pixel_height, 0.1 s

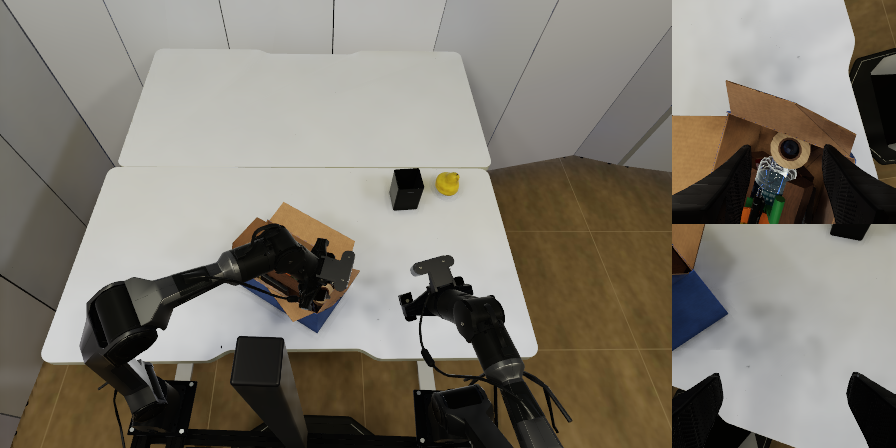R 206 803 347, -18 83 53, 95 0 32, 87. L 5 805 369, 37 92 14, -24 24 -94, 49. Camera 997, 2 84 54, 100 -3 0

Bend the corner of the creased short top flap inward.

R423293194500500500499 L339288206515480492488
